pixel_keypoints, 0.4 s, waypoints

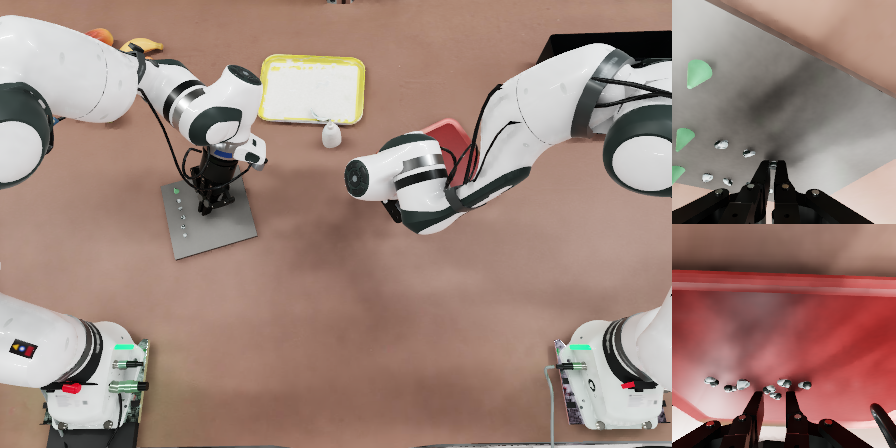R 259 -112 1135, 63 -8 78, -51 -79 33, 22. L -306 -36 1104, -39 68 63, 72 65 -26, 8. Camera 1045, -1 -35 -94

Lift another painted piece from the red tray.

R583431500611438501603423499 L382419500373480501368472499
